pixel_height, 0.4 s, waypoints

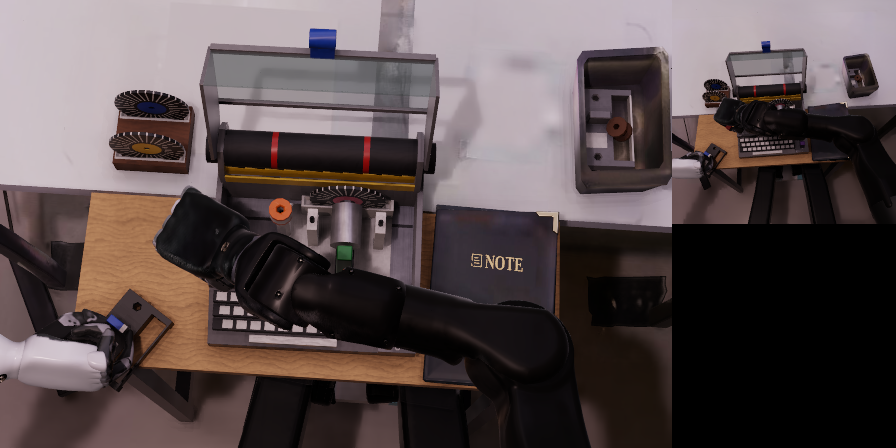R -163 1140 292, -27 95 -17, -80 -11 59, 15, tips -28 95 159, -33 134 174, -34 100 113, -51 109 108, -69 116 101. L -263 1235 238, 39 53 75, 86 8 -50, 25, tips -11 110 152, -9 163 147, 8 124 97, 22 122 94, 44 125 93. Camera 1267, 0 96 28, 100 0 0

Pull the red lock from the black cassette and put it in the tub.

R235249138505505498485i500500500m500500500 L113326039500496500483t500500500
